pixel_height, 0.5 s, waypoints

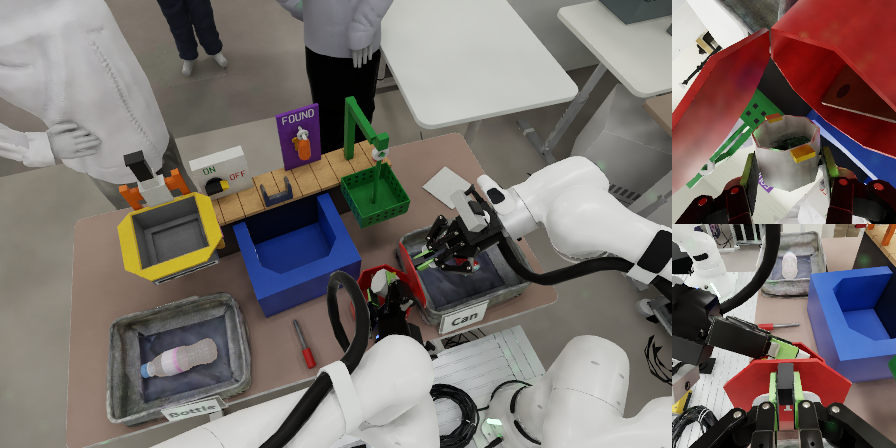R 171 733 338, -81 53 -26, -31 0 95, 15. L 96 797 317, -6 34 94, -58 75 -31, 56. Camera 988, 0 86 50, 100 0 0

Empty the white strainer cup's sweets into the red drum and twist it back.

R421262254500500500485 L383284189497514539460
